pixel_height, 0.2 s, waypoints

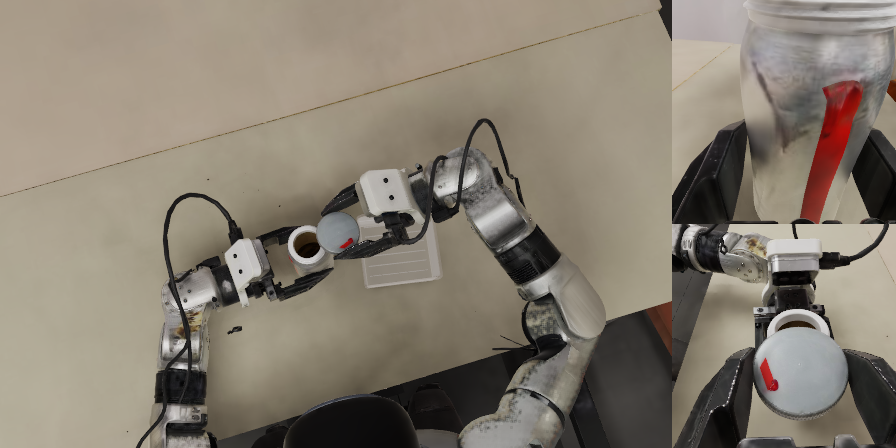R 2 1055 255, -85 44 -29, -31 2 95, 50. L -24 1134 250, 93 7 37, 37 -2 -93, 50. Camera 1228, 0 97 24, 100 0 0

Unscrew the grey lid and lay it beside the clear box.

R359229177500508502458 L319250095504499502458
